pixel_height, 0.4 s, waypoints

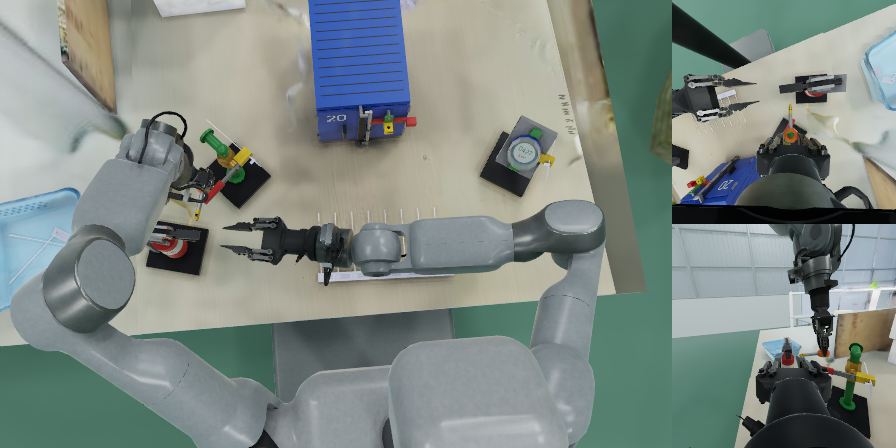R -221 1269 234, -97 21 10, 11 4 99, 37. L -278 1288 348, 10 99 7, -97 8 22, 33. Camera 1492, 0 98 20, 100 0 0

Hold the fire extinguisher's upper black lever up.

R220238226505499501502 L183183212496493507467
